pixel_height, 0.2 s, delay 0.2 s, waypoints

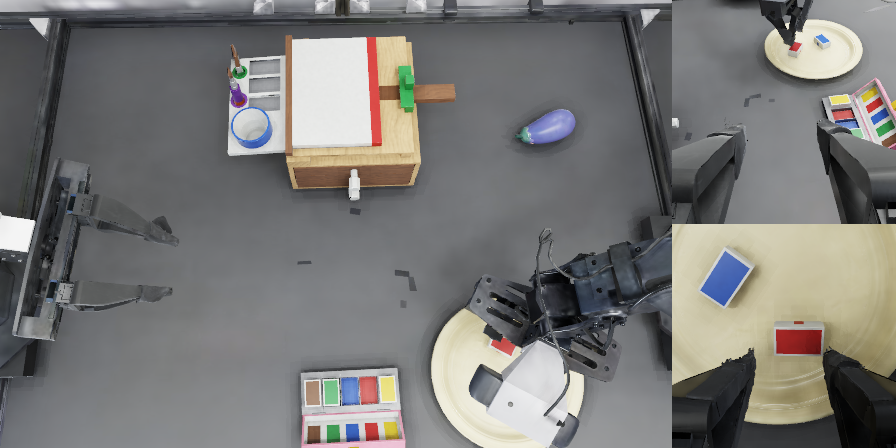R 196 638 58, -6 99 -12, -87 1 49, 37. L -160 463 111, 95 31 -7, -8 1 -100, 40. Camera 679, -1 95 30, 100 1 0

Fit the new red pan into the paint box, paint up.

R512343024501500498501 L162264216500500500501
